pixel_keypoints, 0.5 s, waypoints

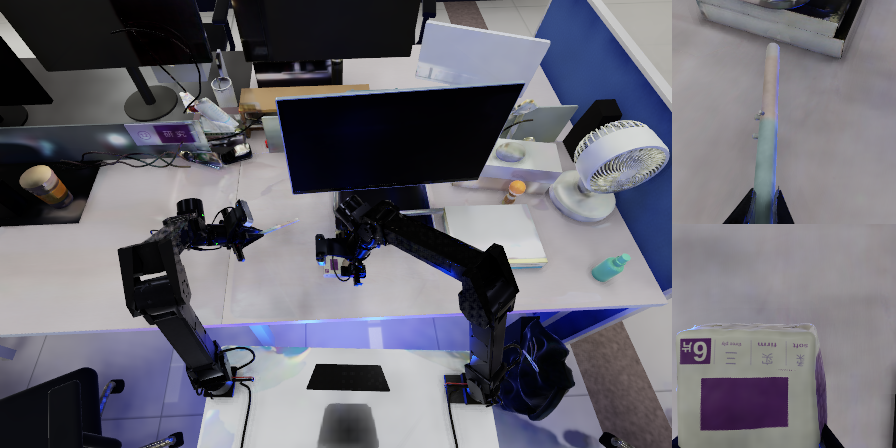R 17 107 943, -36 52 78, -6 -84 54, 46. L -212 27 1006, 79 -2 62, 41 77 -50, 10. Camera 957, -1 -52 -85

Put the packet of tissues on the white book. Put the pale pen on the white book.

R584531457554565481564539471 L407560417451555432448545427
